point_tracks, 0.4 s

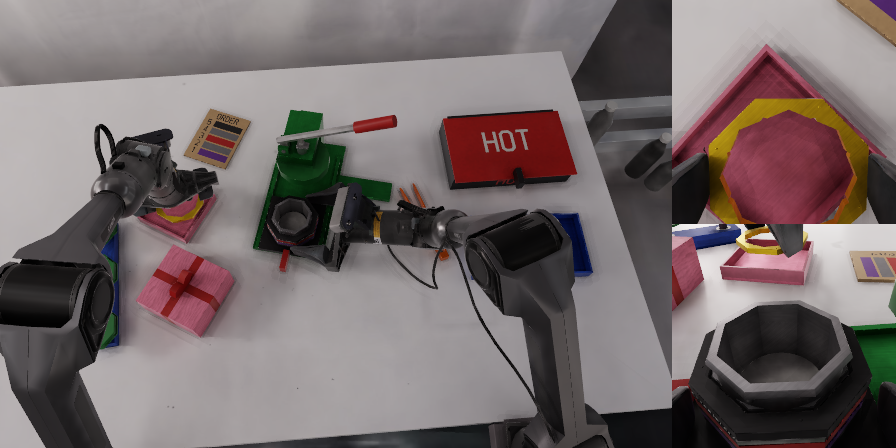R -51 0 917, -91 -4 40, 23 -88 42, 94. L -275 -46 921, -8 16 98, 96 -26 12, 80. Camera 860, 0 -42 -91
0: (372.0, 227.0, 0.869)
1: (298.1, 253.6, 0.893)
2: (314.7, 195.6, 0.941)
10: (161.1, 181.2, 0.803)
11: (206.2, 190.4, 0.927)
12: (148.7, 204.8, 0.915)

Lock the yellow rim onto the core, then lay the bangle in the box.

0: (370.3, 227.8, 0.868)
1: (296.4, 254.8, 0.891)
2: (312.7, 195.8, 0.939)
10: (182.3, 178.5, 0.773)
11: (228.6, 192.0, 0.893)
12: (174.9, 195.6, 0.891)
